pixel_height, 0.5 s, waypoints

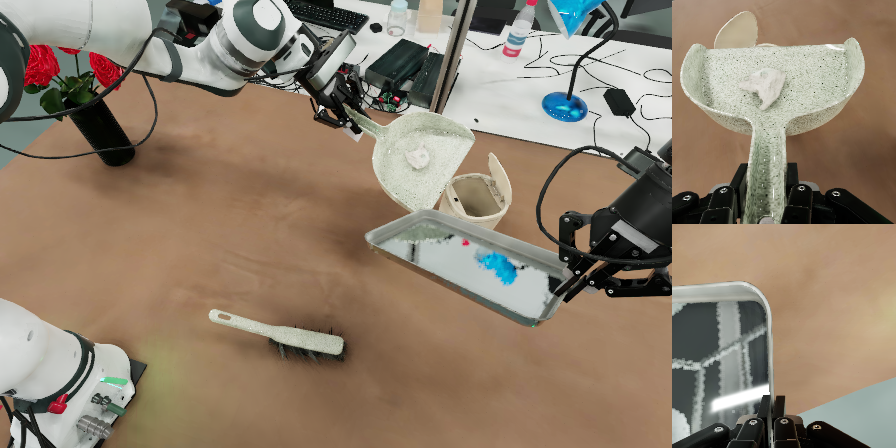R 290 428 186, -34 90 -26, 65 3 -76, 6. L 51 540 626, 68 68 -27, -56 24 -79, 29. Camera 798, 0 83 56, 100 0 0

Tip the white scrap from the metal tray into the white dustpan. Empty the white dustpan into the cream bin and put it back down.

R618313274560484496494 L383101278531493487472
